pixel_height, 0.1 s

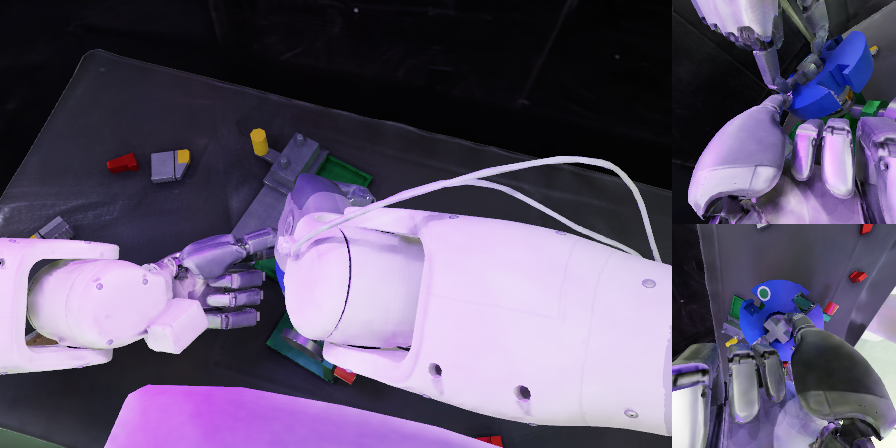R 8 575 215, 38 89 26, 61 -3 -79, 42, tips -48 -68 201, -45 -119 202, -21 -75 99, -2 -79 92, 15 -87 82. L -53 605 230, 97 -1 24, 1 100 0, 27, tips -46 80 197, -45 117 199, -20 75 102, 0 77 96, 19 83 84. Camera 796, 0 92 40, 100 0 0

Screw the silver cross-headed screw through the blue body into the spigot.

R346250222501501499458t500500500l500500500 L289248191500500500473t500500500i500500500m500500500r500500500
